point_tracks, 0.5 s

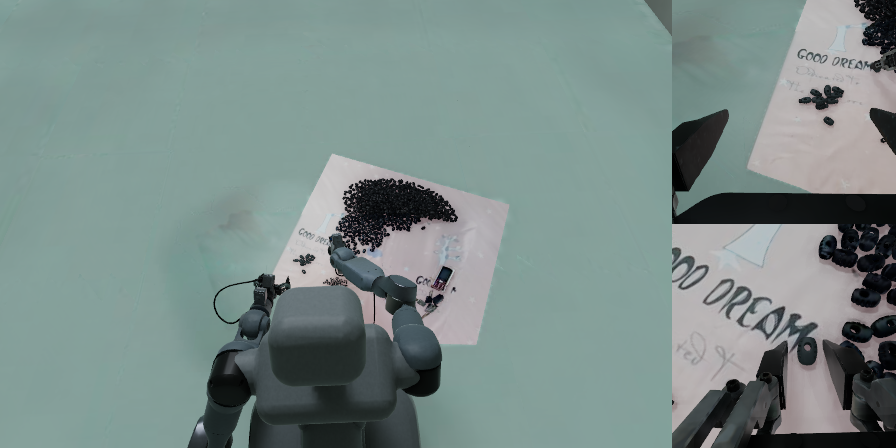R -2 108 1727, -9 -11 99, 98 -18 7, 29. L -246 209 1442, 9 -43 90, 99 9 -6, 101. Camera 1595, -2 -47 -88
0: (338.0, 250.5, 1.608)
1: (330.8, 246.8, 1.725)
2: (340.5, 245.0, 1.728)
10: (268.7, 292.5, 1.335)
11: (290.9, 276.3, 1.439)
12: (261.9, 273.3, 1.446)

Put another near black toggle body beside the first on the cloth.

0: (338.3, 251.2, 1.613)
1: (331.0, 247.6, 1.730)
2: (340.8, 245.7, 1.734)
